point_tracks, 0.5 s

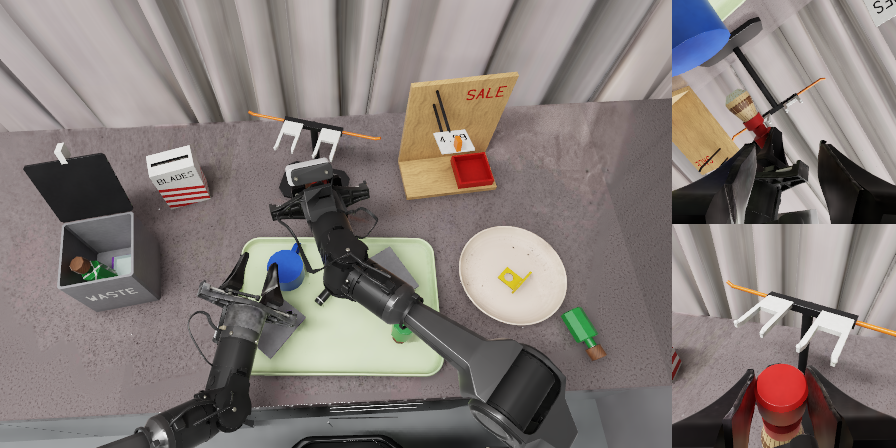R -43 -82 796, -25 -63 73, 96 -25 11, 33. L -124 66 752, 15 -84 52, -82 -40 -41, 44. Camera 848, -2 -46 -89
0: (327.5, 220.0, 0.707)
1: (295.8, 179.8, 0.793)
2: (326.1, 172.4, 0.799)
10: (240.0, 337.1, 0.690)
11: (241.0, 257.6, 0.738)
12: (276.2, 271.9, 0.765)

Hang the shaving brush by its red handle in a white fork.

0: (332.0, 208.5, 0.711)
1: (304.1, 167.7, 0.796)
2: (328.4, 162.1, 0.801)
10: (240.0, 336.9, 0.690)
11: (240.7, 257.4, 0.738)
12: (276.5, 271.9, 0.765)
